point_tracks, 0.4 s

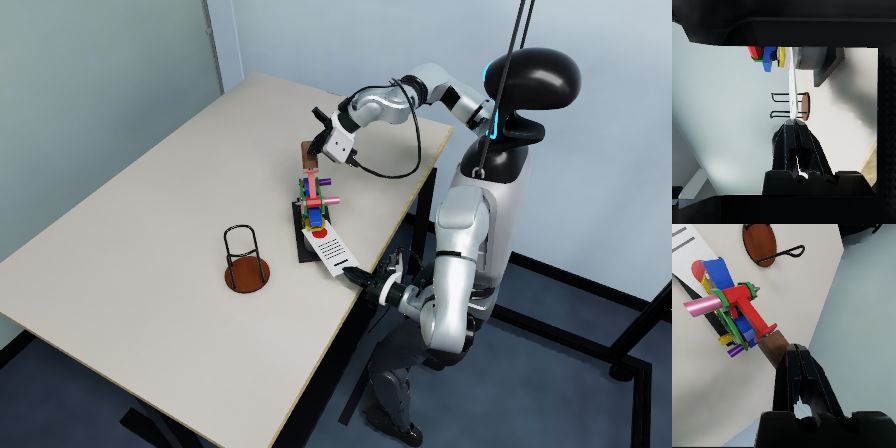R -53 -155 967, -70 45 55, -71 -52 -48, 0. L 23 101 967, -86 -38 36, 1 68 73, 2. Camera 843, 1 -69 -73
0: (352.1, 118.7, 0.902)
1: (314.8, 154.0, 0.972)
2: (307.9, 148.4, 0.963)
10: (397.8, 295.5, 0.924)
11: (346.9, 274.2, 0.975)
12: (347.1, 268.1, 0.959)

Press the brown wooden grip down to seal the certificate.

0: (351.4, 118.2, 0.911)
1: (314.5, 153.2, 0.982)
2: (307.8, 147.6, 0.972)
10: (392.4, 289.1, 0.937)
11: (342.5, 267.8, 0.987)
12: (342.6, 262.1, 0.972)
